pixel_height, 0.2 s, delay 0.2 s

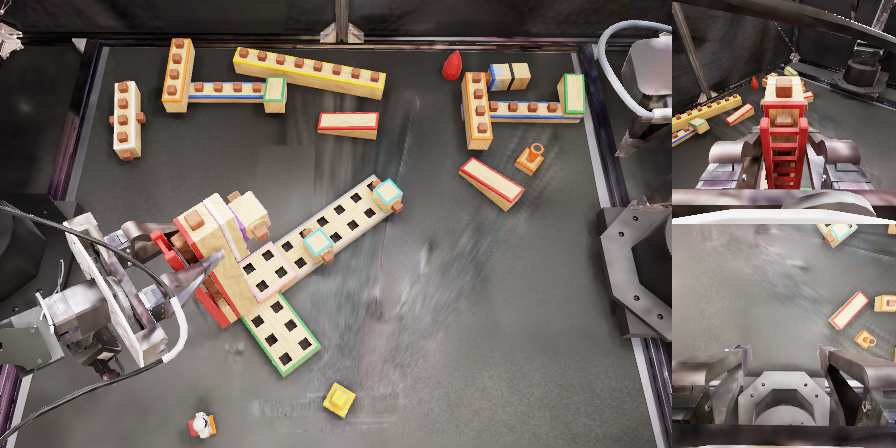R 283 438 248, -32 95 0, 0 0 100, 54. L -127 488 200, 76 30 58, 61 -1 -79, 31. Camera 729, 0 91 41, 100 0 0

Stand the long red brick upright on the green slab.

R634177290500500500499 L209242236500499501469
